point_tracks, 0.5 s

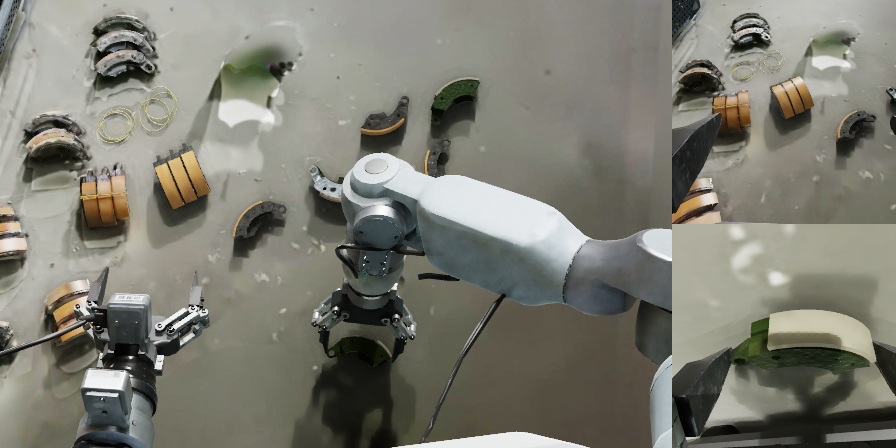R 32 177 1306, -7 71 70, 99 13 -3, 89. L -214 53 1119, 2 -70 71, 100 4 0, 101. Camera 1331, 0 -17 -99
0: (367.9, 296.7, 1.222)
1: (320.0, 349.7, 1.308)
2: (399.6, 360.1, 1.304)
10: (134.5, 351.7, 1.034)
11: (204.5, 271.4, 1.120)
12: (100.1, 267.7, 1.119)

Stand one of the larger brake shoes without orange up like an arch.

0: (373.1, 268.3, 1.182)
1: (315.5, 310.8, 1.270)
2: (382.6, 323.7, 1.283)
